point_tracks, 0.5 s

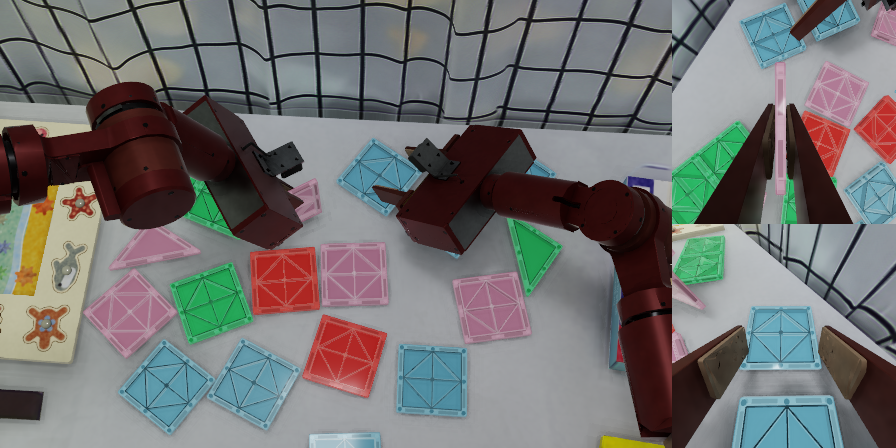R 75 -57 993, -61 -17 78, 61 -72 32, 55. L -54 -27 932, 40 22 89, 47 79 -40, 6. Camera 917, 0 -41 -91
0: (477.6, 188.9, 0.899)
1: (382.0, 198.2, 0.981)
2: (420.2, 152.3, 1.005)
10: (229.7, 169.1, 0.825)
11: (291.8, 208.6, 0.926)
12: (281.2, 190.2, 0.937)

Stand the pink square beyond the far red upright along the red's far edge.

0: (478.4, 188.3, 0.899)
1: (382.7, 197.4, 0.981)
2: (421.0, 151.7, 1.005)
10: (223.5, 168.7, 0.825)
11: (284.1, 212.5, 0.925)
12: (278.7, 196.9, 0.934)
